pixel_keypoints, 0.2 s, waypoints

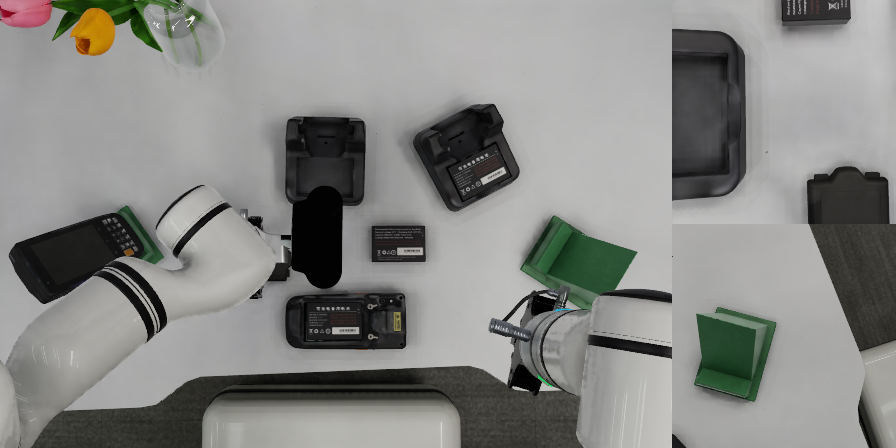R 183 114 672, 7 13 99, -28 95 -10, 0. L -99 42 845, 0 10 100, 0 100 -10, 60. Camera 878, 0 -10 -99

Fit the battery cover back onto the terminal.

R714682500 L408542502420602502421499502
